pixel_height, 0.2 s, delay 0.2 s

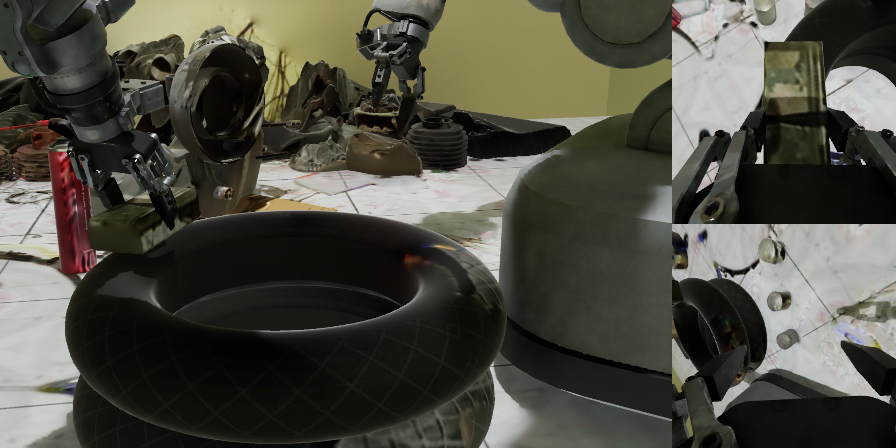R 75 239 1223, -26 85 -47, 40 53 74, 101. L -202 272 855, 17 88 43, 92 1 -38, 55. Camera 475, 0 31 95, 100 0 0

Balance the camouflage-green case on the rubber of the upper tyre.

R388122237 L149227196500500500481
